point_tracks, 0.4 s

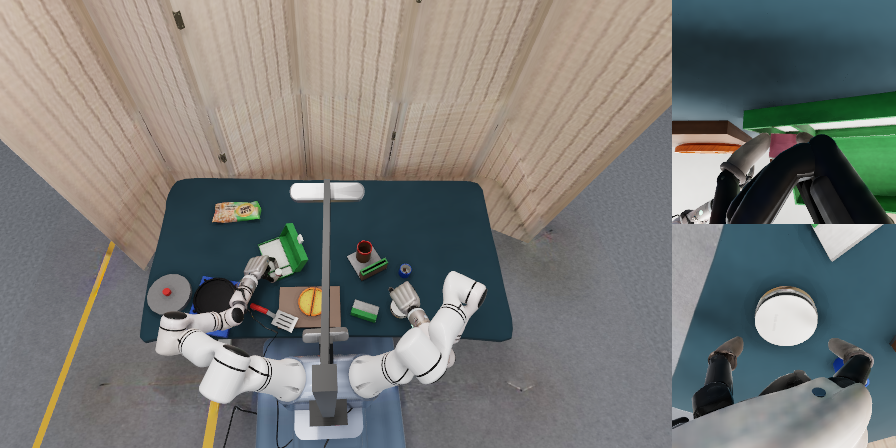R 246 290 1373, 24 34 91, -54 -73 42, 87, tips 13 76 141, 6 153 151, -8 78 94, -25 81 77, -43 76 77. L -230 191 1468, 80 26 54, -4 -87 49, 24, tips 19 95 117, 44 116 141, 34 76 79, 51 74 70, 61 80 51. Camera 1396, 1 -49 -87
0: (400.7, 298.2, 1.264)
1: (412.6, 315.9, 1.350)
2: (394.4, 291.8, 1.395)
3: (0.013, 0.076, 0.141)
4: (0.006, 0.153, 0.151)
5: (-0.008, 0.078, 0.094)
6: (-0.025, 0.081, 0.077)
7: (-0.043, 0.076, 0.077)
10: (248.6, 266.8, 1.403)
11: (277.3, 267.7, 1.479)
12: (276.9, 278.1, 1.458)
13: (0.019, 0.095, 0.117)
14: (0.044, 0.116, 0.141)
15: (0.034, 0.076, 0.079)
16: (0.051, 0.074, 0.070)
17: (0.061, 0.080, 0.051)

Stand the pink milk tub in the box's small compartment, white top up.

0: (400.7, 298.3, 1.264)
1: (412.9, 316.5, 1.349)
2: (394.0, 291.4, 1.396)
3: (0.013, 0.077, 0.140)
10: (248.4, 266.9, 1.401)
11: (277.2, 265.9, 1.481)
12: (276.7, 280.4, 1.451)
13: (0.020, 0.093, 0.120)
14: (0.044, 0.121, 0.142)
